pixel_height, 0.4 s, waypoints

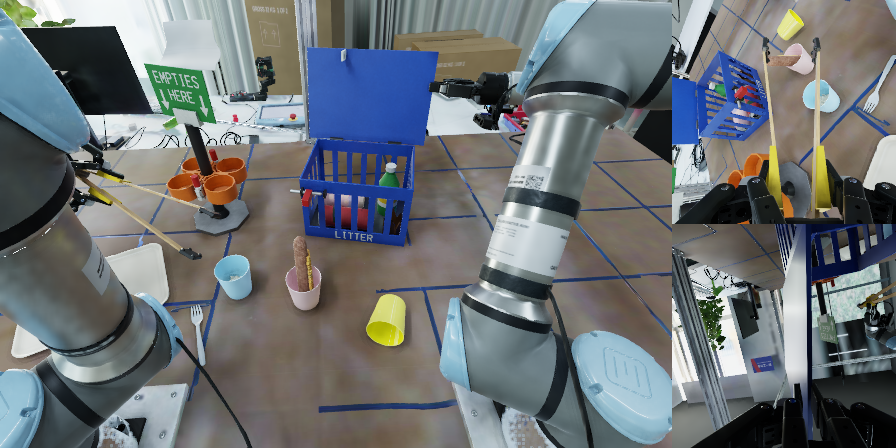R 231 320 834, -100 -2 9, -9 -20 -98, 13. L -422 369 499, 70 68 23, -44 66 -60, 48. Camera 651, -1 68 73, 100 2 0

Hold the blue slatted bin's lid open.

R432087331500500500499 L150153340532537511499
